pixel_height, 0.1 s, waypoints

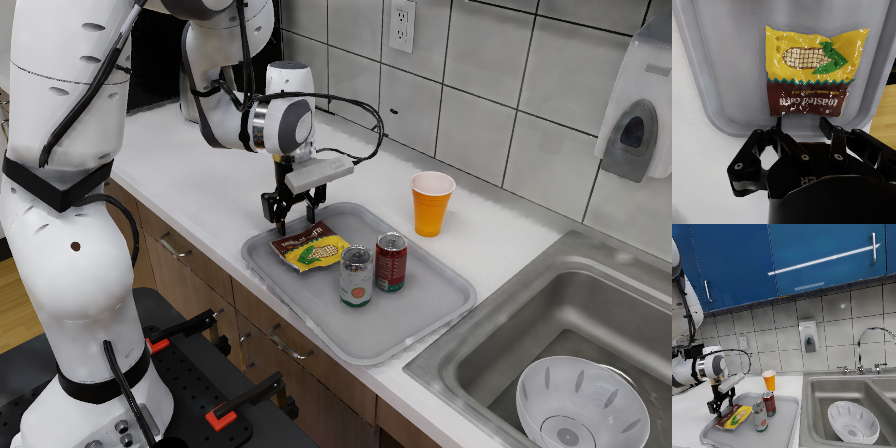R -83 693 964, 0 100 -1, -80 0 -60, 70. Camera 724, 0 58 81, 100 0 0

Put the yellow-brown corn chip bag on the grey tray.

R297225033500500501501
